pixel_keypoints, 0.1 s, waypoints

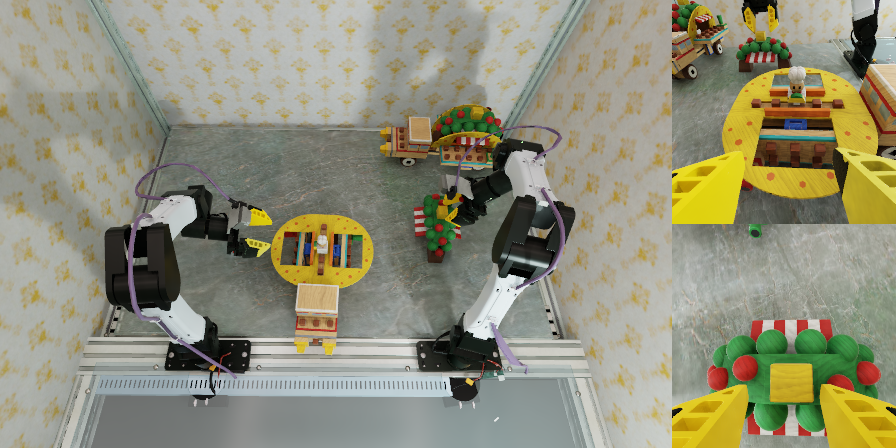R 296 -36 967, -58 40 70, 5 -85 53, 48. L -171 24 903, 96 12 25, 3 87 -50, 60. Camera 954, 1 -49 -87

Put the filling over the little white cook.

R648450510611495515609466508 L380506500430536499432493499
